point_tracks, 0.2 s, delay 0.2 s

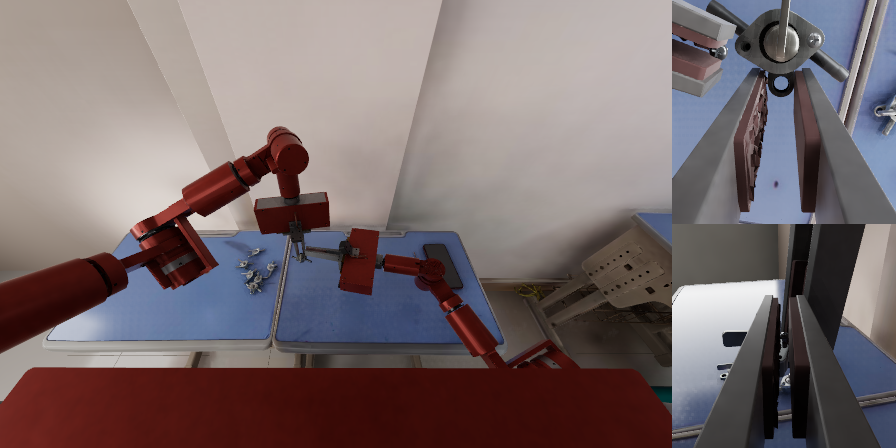R -66 71 593, -97 -12 19, 22 -72 66, 3. L -96 74 623, 2 75 66, -99 12 -11, 11. Base. Head 0 48. Camera 637, 0 -67 -74
0: (356.3, 258.3, 0.570)
1: (309.2, 255.1, 0.585)
2: (311.8, 247.9, 0.601)
10: (294.7, 217.0, 0.544)
11: (295.1, 251.7, 0.621)
12: (306.3, 250.3, 0.625)
base: (0.000, 0.000, 0.000)
head: (0.000, 0.836)

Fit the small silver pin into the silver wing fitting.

0: (354.8, 258.5, 0.571)
1: (308.0, 254.8, 0.587)
2: (310.3, 248.7, 0.601)
10: (294.8, 216.9, 0.544)
11: (297.1, 251.4, 0.622)
12: (304.4, 250.4, 0.624)
head: (0.000, 0.835)
